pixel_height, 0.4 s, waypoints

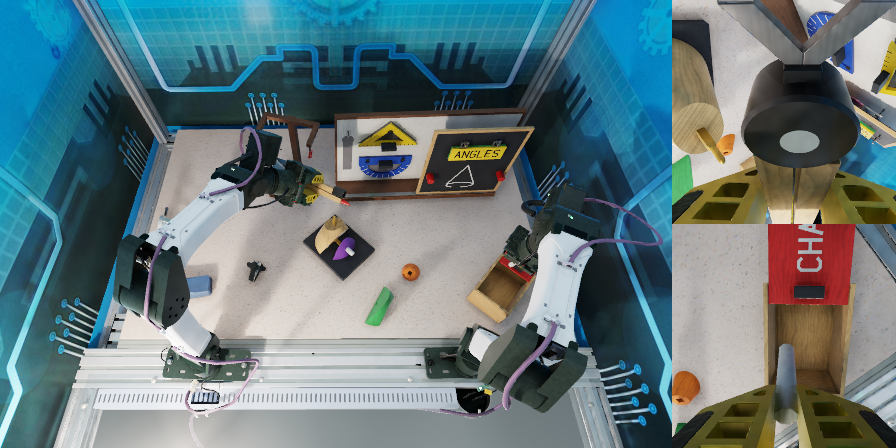R 400 776 348, 11 97 20, 76 5 -65, 10. L -52 740 527, 71 62 33, 33 -71 63, 26. Camera 961, -1 87 50, 100 1 0

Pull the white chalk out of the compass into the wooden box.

R516272154491502501490 L317187221500500500489
